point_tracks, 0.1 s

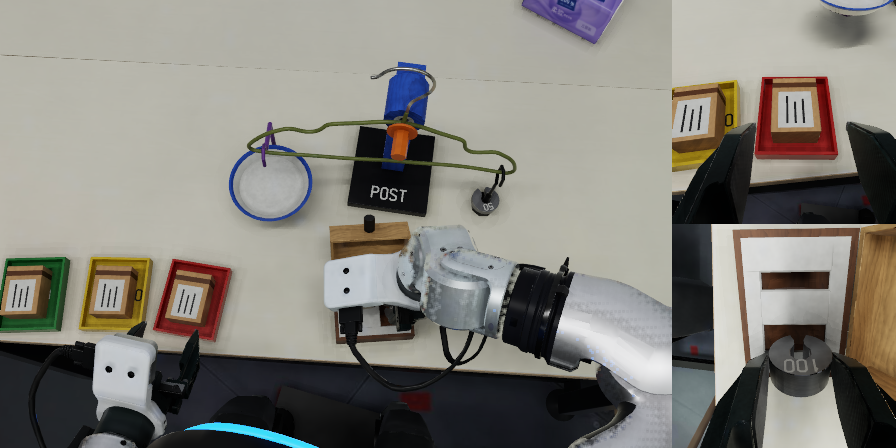R 67 88 677, -12 35 93, -6 -94 34, 34. L -178 117 635, 14 -63 76, 99 15 -6, 53. Camera 712, 0 -35 -94
0: (423.4, 272.7, 0.565)
1: (397.9, 325.8, 0.667)
2: (393.5, 278.8, 0.686)
10: (120.4, 437.7, 0.543)
11: (201.1, 340.6, 0.633)
12: (133.9, 329.5, 0.637)

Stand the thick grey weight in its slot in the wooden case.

0: (418.3, 276.1, 0.569)
1: (396.1, 324.4, 0.673)
2: (392.6, 286.6, 0.688)
10: (120.4, 437.5, 0.543)
11: (201.2, 340.5, 0.632)
12: (133.9, 329.4, 0.637)
